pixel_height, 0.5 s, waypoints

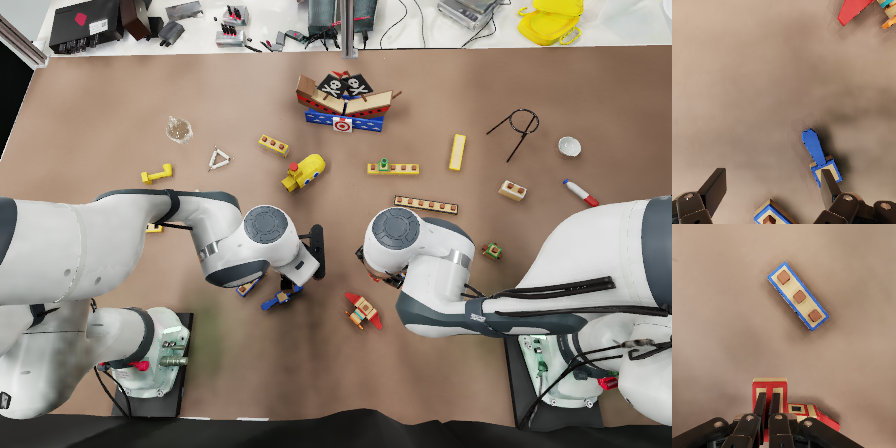R 70 819 142, 0 100 -2, 75 -2 -66, 6. L -154 855 163, -5 100 -2, 7 -2 -100, 80. Camera 946, -4 95 32, 100 4 0

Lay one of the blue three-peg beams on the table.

R363308110501508500494 L257270091491425519501
